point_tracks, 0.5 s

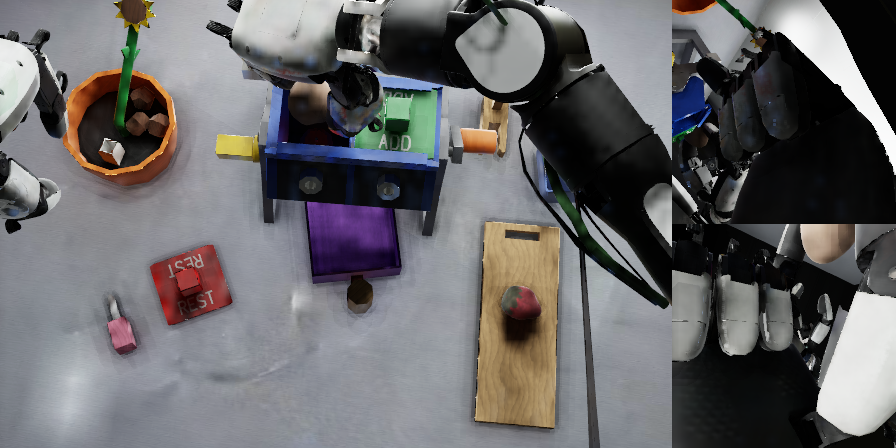R -21 -103 744, -30 61 73, 80 58 -15, 35, tips 44 104 69, 46 43 75, 27 74 5, 40 74 -9, 51 73 -27. L -230 -53 742, 70 25 67, 9 -96 27, 37, tips 35 -104 70, 35 -41 72, 12 -75 5, 24 -76 -10, 38 -78 -26. Camera 890, 0 -27 -96
0: (358.0, -24.7, 0.656)
1: (282.7, 76.5, 0.748)
2: (337.5, 114.8, 0.740)
3: (0.044, 0.104, 0.069)
4: (0.046, 0.043, 0.075)
5: (0.027, 0.074, 0.005)
6: (0.040, 0.074, -0.009)
7: (0.051, 0.073, -0.027)
10: (-102.6, 107.4, 0.661)
11: (55.5, 124.6, 0.749)
12: (43.3, 191.3, 0.734)
13: (0.035, -0.104, 0.070)
14: (0.035, -0.041, 0.072)
15: (0.012, -0.075, 0.005)
16: (0.024, -0.076, -0.010)
17: (0.038, -0.078, -0.026)

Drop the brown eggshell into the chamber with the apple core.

0: (358.9, -10.0, 0.675)
1: (278.7, 84.1, 0.768)
2: (348.8, 132.4, 0.755)
3: (0.043, 0.107, 0.069)
4: (0.046, 0.040, 0.075)
10: (-102.8, 107.6, 0.661)
11: (55.9, 121.2, 0.750)
12: (42.6, 195.0, 0.733)
14: (0.035, -0.042, 0.072)
